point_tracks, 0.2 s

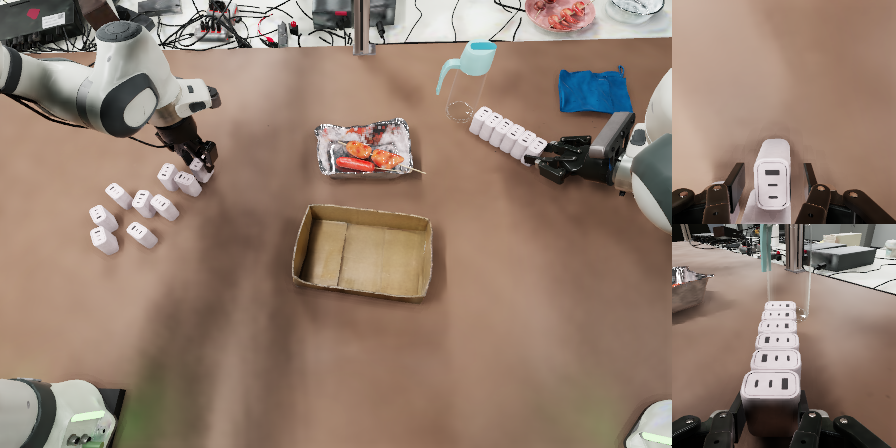R 459 -163 910, -64 -30 71, 67 -67 31, 44. L -319 -141 926, 6 46 88, 92 32 -23, 54. Camera 782, -5 -46 -89
0: (592.7, 163.1, 0.825)
1: (528.3, 161.6, 0.900)
2: (542.5, 144.5, 0.920)
10: (178.6, 129.3, 0.820)
11: (213.0, 168.4, 0.918)
12: (186.5, 159.5, 0.935)

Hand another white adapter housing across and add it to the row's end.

0: (593.3, 162.7, 0.825)
1: (526.5, 163.6, 0.896)
2: (545.3, 141.1, 0.922)
10: (178.7, 129.4, 0.822)
11: (205.8, 166.0, 0.924)
12: (193.6, 161.9, 0.931)
